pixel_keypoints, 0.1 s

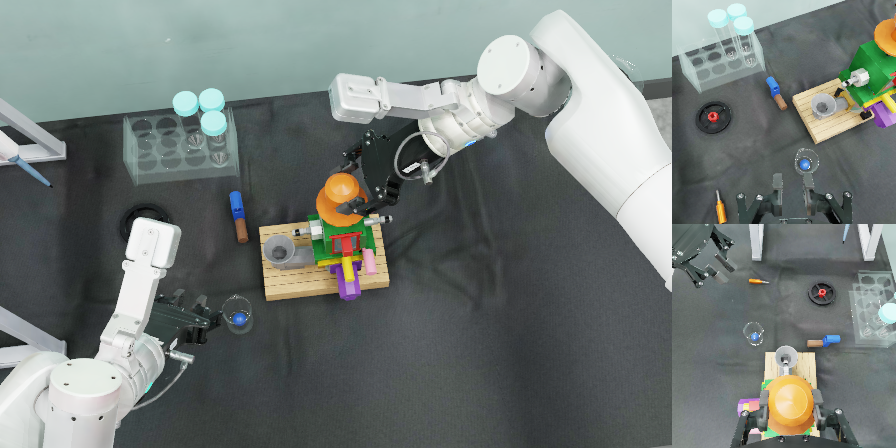R 14 -42 980, -69 40 60, -16 -89 42, 40. L -172 92 969, 20 -30 93, 96 26 -12, 19. Camera 1083, 0 -44 -90

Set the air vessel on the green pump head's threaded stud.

R588380504513461512510439495 L311686500367624500339613500
